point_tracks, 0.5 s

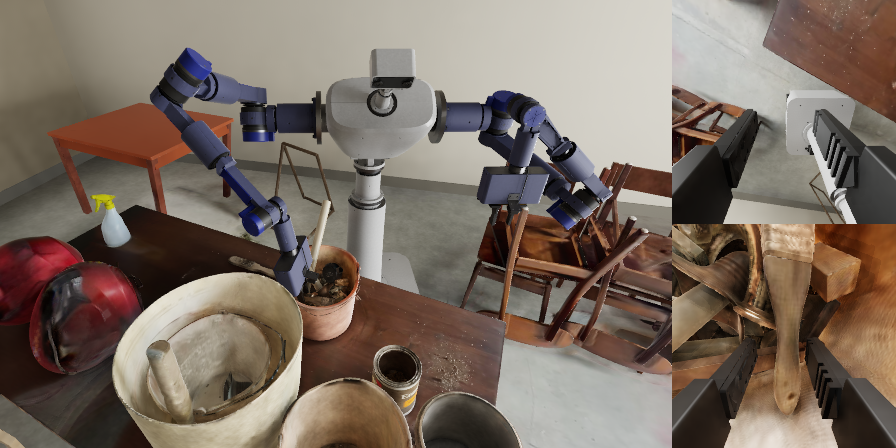R -91 195 1012, 17 83 53, -21 55 -81, 31. L 443 -11 981, 0 82 57, -100 1 -1, 35. Base. Camera 862, 0 -83 -56
0: (293.1, 260.7, 0.949)
1: (305.8, 288.0, 1.033)
2: (300.5, 301.1, 0.991)
10: (513.1, 180.2, 0.913)
11: (490.7, 220.2, 0.981)
12: (511.2, 220.0, 0.981)
base: (0.000, 0.000, 0.000)

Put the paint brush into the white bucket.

0: (294.3, 263.5, 0.953)
1: (306.8, 290.5, 1.037)
2: (301.6, 303.5, 0.996)
10: (513.3, 179.9, 0.913)
11: (490.9, 219.9, 0.980)
12: (511.0, 219.7, 0.981)
base: (0.000, 0.000, -0.001)
